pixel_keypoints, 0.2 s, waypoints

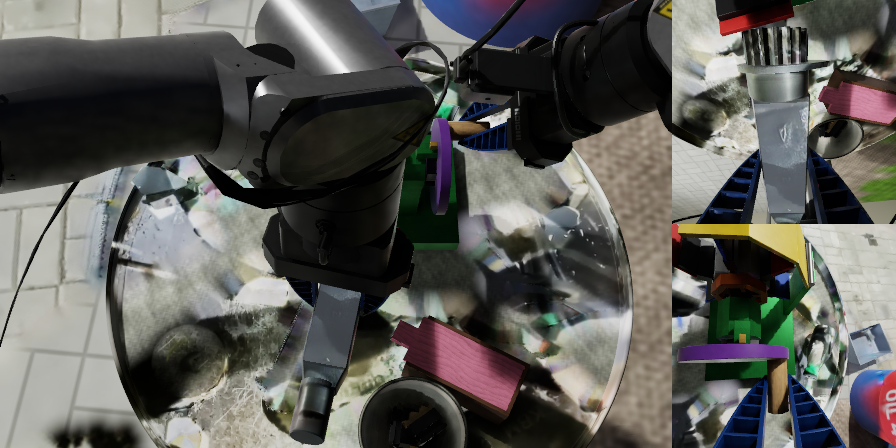R 143 -98 786, -53 17 83, 2 -98 21, 19. L 2 73 681, 0 59 81, 98 17 -11, 41. Camera 797, 0 -41 -91

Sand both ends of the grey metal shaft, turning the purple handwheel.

R729307485640385487639339486 L503504500513622504492616497
